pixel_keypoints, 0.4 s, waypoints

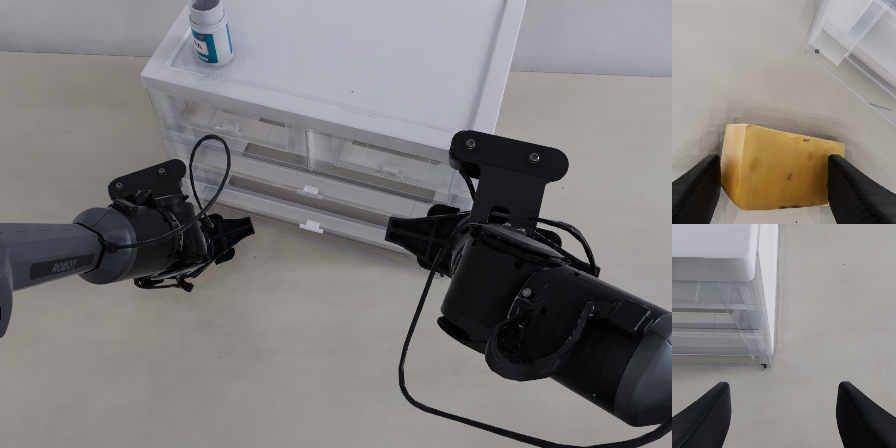R 133 15 587, 19 -10 98, 96 25 -16, 55. L -180 34 788, -16 10 98, 93 -32 19, 55. Camera 706, 0 -53 -85

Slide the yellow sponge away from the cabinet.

R654557500605509501693542500 L338531491384523496305563488
